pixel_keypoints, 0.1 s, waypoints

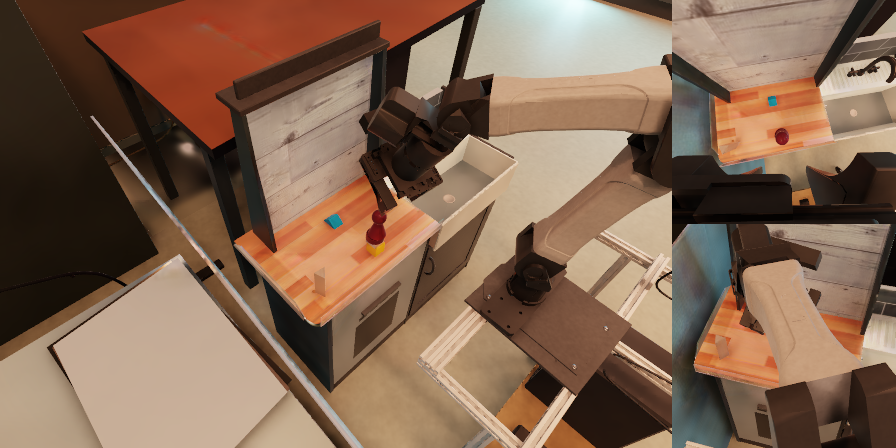R 115 -37 744, -26 24 93, 85 -41 34, 67. Camera 735, 0 -65 -76

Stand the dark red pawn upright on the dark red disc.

R590436498542482499577458497
